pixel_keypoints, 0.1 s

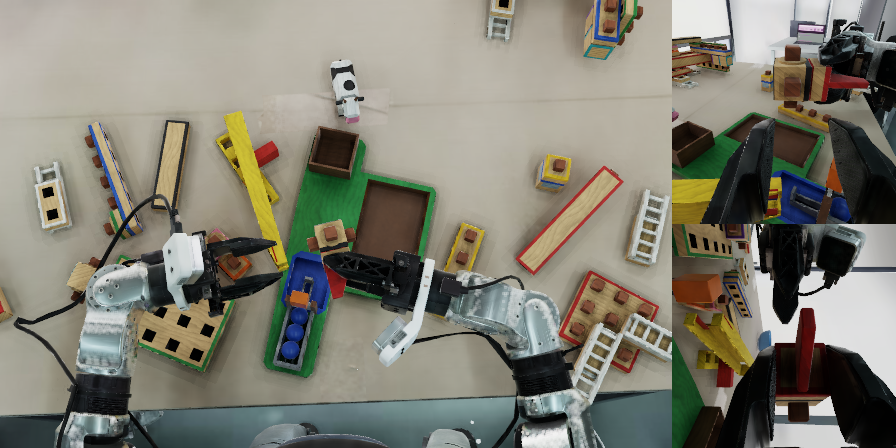R -2 44 813, -97 -24 11, -3 -31 -95, 31. L -74 42 820, 98 -22 4, 22 91 -35, 34. Camera 928, 0 -31 -95

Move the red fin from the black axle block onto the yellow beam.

R603599499497563480497556516 L327589497437583497428522495
